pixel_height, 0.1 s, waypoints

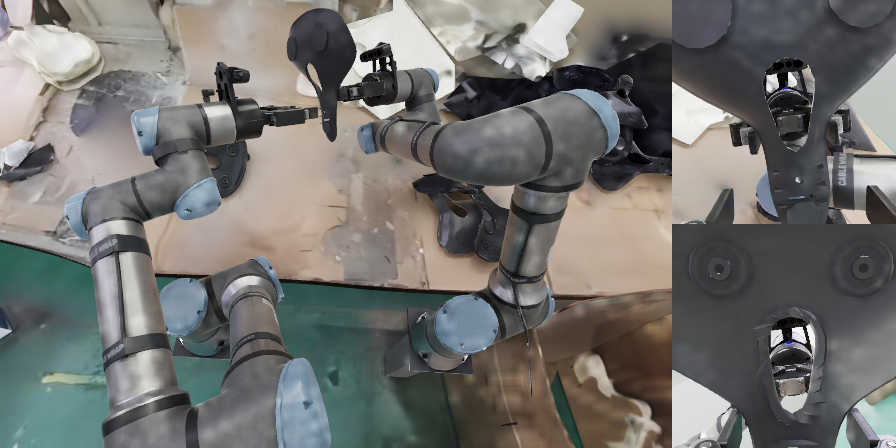R -3 548 596, -81 -31 -50, -56 64 52, 72. L -52 548 550, 82 31 48, 56 -56 -61, 88. Camera 959, 2 89 46, 100 -2 0

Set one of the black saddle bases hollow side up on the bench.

R330102391490517464460 L296114404523506533499
